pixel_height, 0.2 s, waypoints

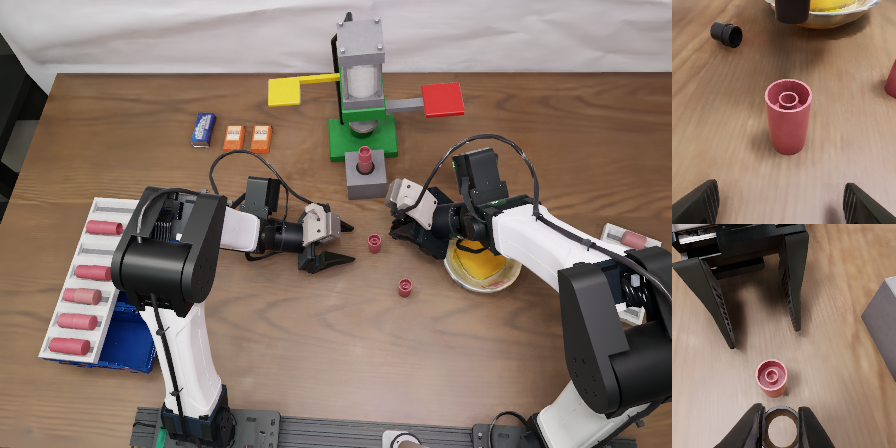R 49 765 342, -72 66 22, 28 -1 96, 19. L -43 834 345, 91 41 3, 3 0 -100, 58. Camera 856, -7 90 42, 100 8 0

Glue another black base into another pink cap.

R390230090500493503493 L347244022500500500499
